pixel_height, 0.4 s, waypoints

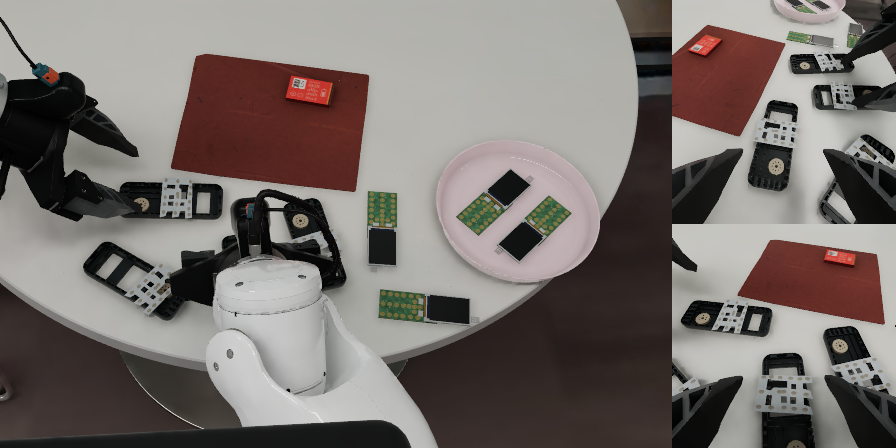R -24 809 460, -12 71 69, 99 1 16, 62. L -145 790 536, 70 71 9, 19 -7 -98, 64. Camera 853, 7 85 53, 100 -8 0

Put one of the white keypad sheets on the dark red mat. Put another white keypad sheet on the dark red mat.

R249256044500500499499 L167180045503498520499
